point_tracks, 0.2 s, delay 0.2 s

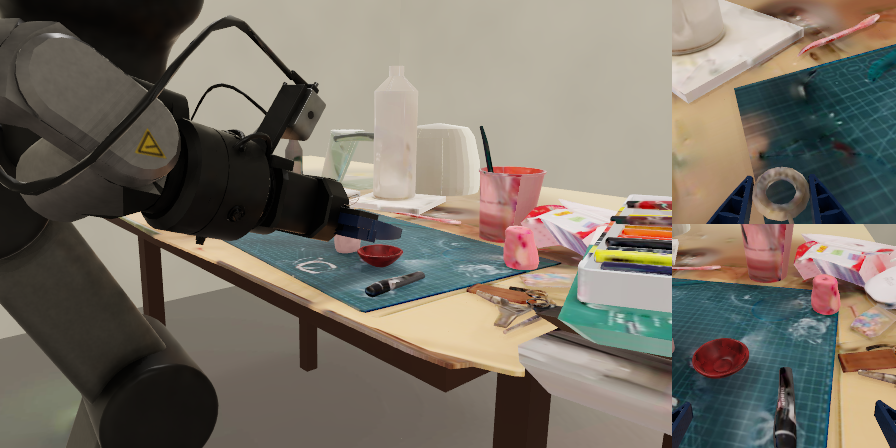R 18 1 606, 66 15 73, 72 15 -68, 100. L -66 -43 1075, 91 32 27, 21 21 -95, 30. Camera 222, 0 -98 -22
0: (268.1, 205.1, 0.518)
1: (313.8, 217.3, 0.647)
2: (399.1, 234.5, 0.566)
10: (239.1, 178.9, 1.043)
11: (302.7, 203.2, 1.052)
12: (298.6, 198.5, 1.099)

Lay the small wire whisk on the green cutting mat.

0: (268.0, 204.8, 0.519)
1: (313.6, 217.3, 0.648)
2: (399.1, 234.6, 0.566)
10: (263.4, 183.5, 1.026)
11: (326.8, 208.2, 1.035)
12: (324.8, 204.8, 1.066)
